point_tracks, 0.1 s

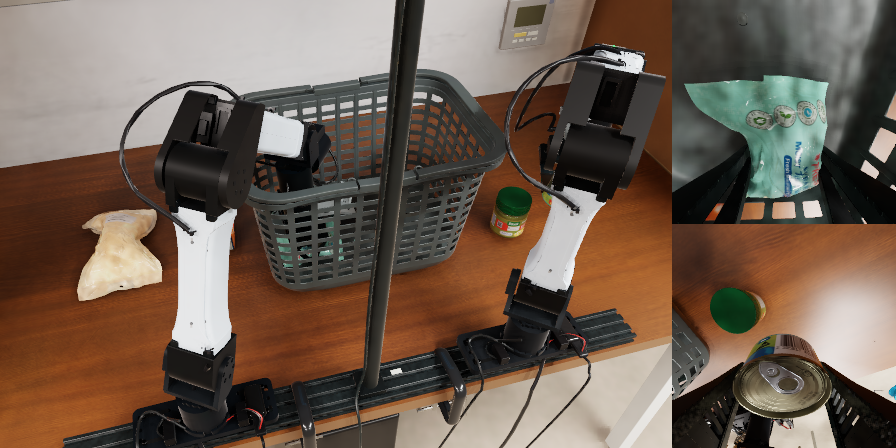R 406 -62 998, 2 67 74, 98 13 -13, 74. L -53 42 1038, 8 72 68, 29 64 -71, 57. Camera 791, 0 -73 -68
0: (587.6, 135.2, 0.909)
1: (538.6, 185.6, 1.005)
2: (594.0, 191.9, 0.992)
10: (298.7, 197.3, 0.956)
11: (312.3, 261.2, 1.010)
12: (301.8, 233.2, 1.065)

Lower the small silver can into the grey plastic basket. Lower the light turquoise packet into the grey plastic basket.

0: (587.6, 135.2, 0.909)
1: (550.5, 186.9, 1.002)
2: (581.8, 190.4, 0.995)
10: (297.9, 199.0, 0.957)
11: (307.9, 255.2, 1.026)
12: (303.0, 241.9, 1.052)
